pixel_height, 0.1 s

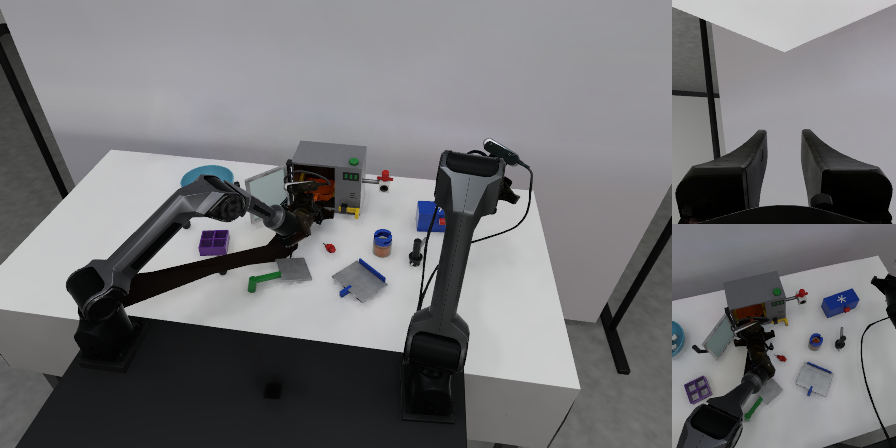R 395 692 961, 60 45 66, -68 -14 72, 24. L -68 856 1087, 15 37 92, -99 0 16, 29. Camera 888, 0 65 76, 100 0 0

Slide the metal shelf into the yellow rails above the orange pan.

R501182197500500500501 L312207052502503500501
